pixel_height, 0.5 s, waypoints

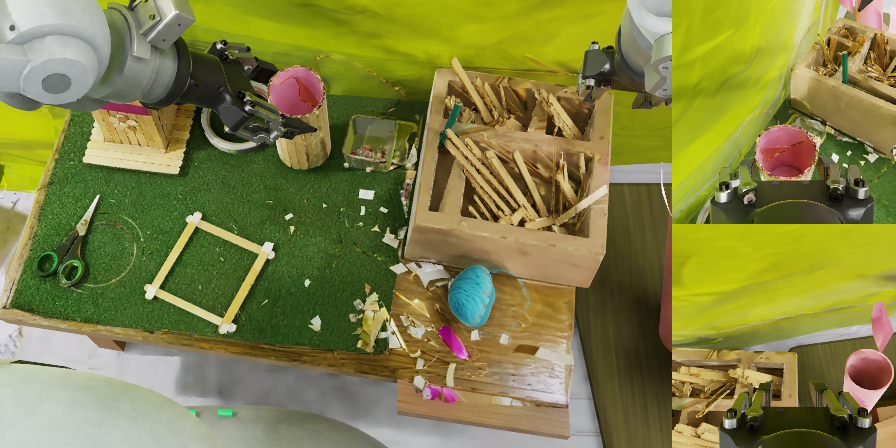R 226 745 464, 5 95 31, 99 0 -17, 40. L -89 778 492, 59 77 25, 40 0 -92, 62. Camera 877, -6 91 41, 100 6 0

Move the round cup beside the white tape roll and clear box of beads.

R613101133500500500499 L301113084500500500495
